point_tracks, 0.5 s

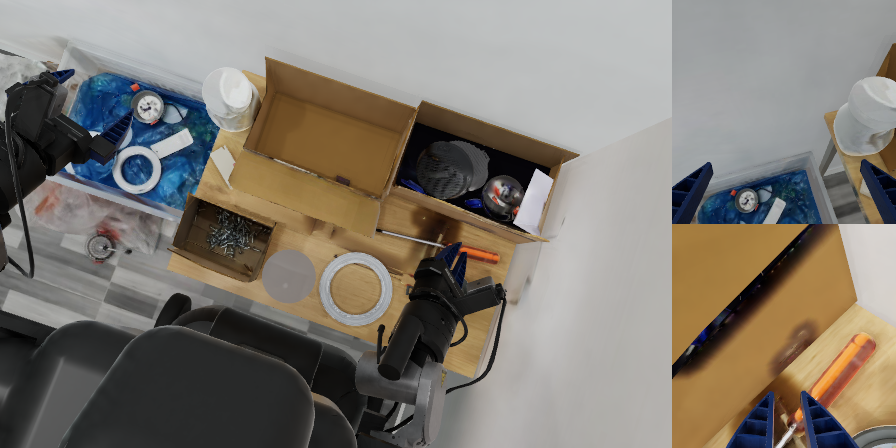R 212 50 1131, 43 -62 66, 48 77 41, 18. L -350 -186 954, 44 -64 63, 83 55 -3, 102. Camera 1199, 1 -7 -100
0: (435.2, 300.4, 1.052)
1: (453.3, 244.3, 1.123)
2: (462.2, 260.9, 1.139)
10: (37.8, 142.7, 0.878)
11: (131.9, 120.0, 0.953)
12: (63.2, 74.6, 0.956)

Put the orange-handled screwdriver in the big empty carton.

0: (426.4, 275.8, 1.050)
1: (444.5, 232.8, 1.140)
2: (445.3, 251.8, 1.156)
